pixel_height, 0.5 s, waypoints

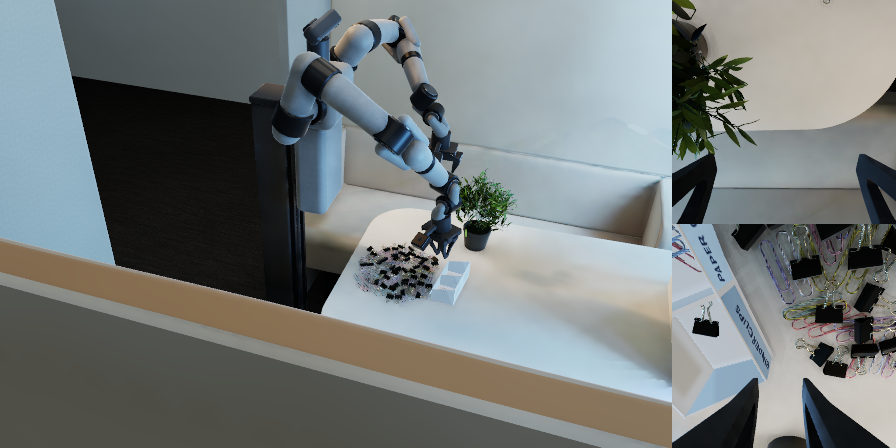R 312 1180 1574, 11 99 -2, -67 8 74, 27. L 310 1024 1785, -1 100 3, -95 -2 31, 89. Base. Camera 1248, 0 56 83, 100 0 0

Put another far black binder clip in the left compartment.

R431253062501501508499 L437171224 B500500500
